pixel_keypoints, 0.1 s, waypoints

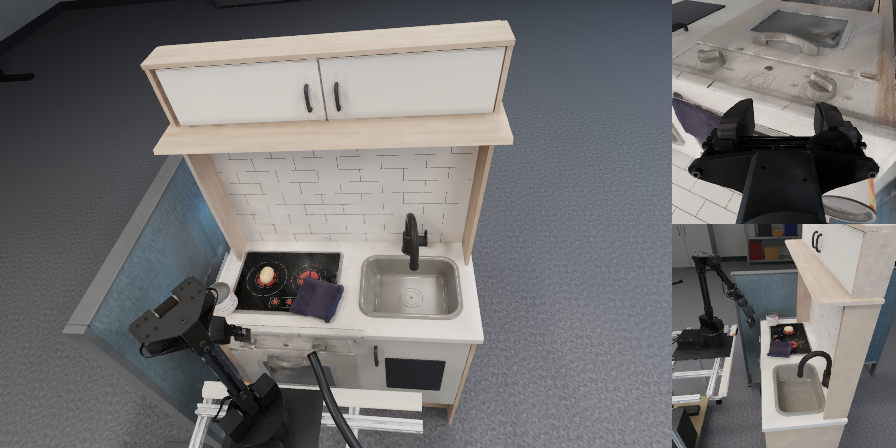R -220 248 878, 48 31 82, -87 26 42, 55. Camera 829, -12 -67 -73

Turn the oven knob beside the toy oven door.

R359661499416665496387672500
